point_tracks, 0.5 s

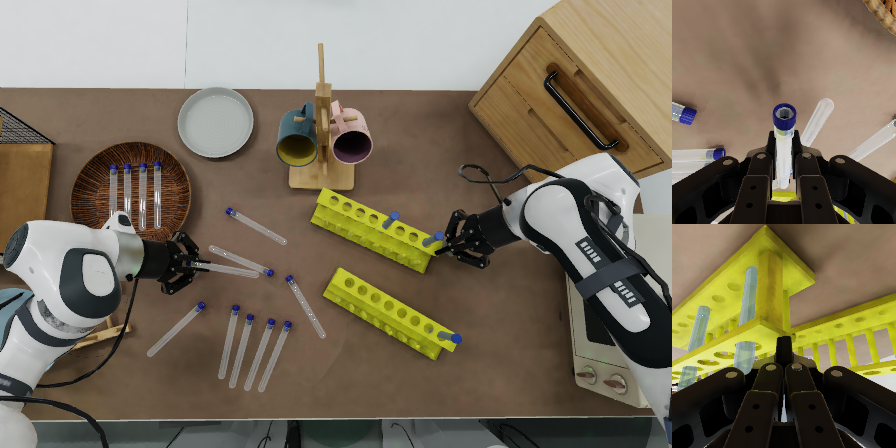R 225 58 800, -61 39 69, 41 90 -15, 0. L -296 93 837, 48 18 86, 17 -98 11, 15. Camera 897, 2 -16 -99
0: (491.9, 229.6, 0.717)
1: (439.3, 246.7, 0.802)
2: (443.6, 255.4, 0.798)
10: (155.1, 260.3, 0.734)
11: (204.9, 257.9, 0.839)
12: (201.7, 273.3, 0.835)

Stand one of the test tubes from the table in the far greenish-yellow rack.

0: (486.3, 229.4, 0.733)
1: (435.4, 246.9, 0.816)
2: (439.7, 255.3, 0.813)
10: (196.3, 242.4, 0.634)
11: (231.5, 242.2, 0.752)
12: (227.6, 251.4, 0.751)
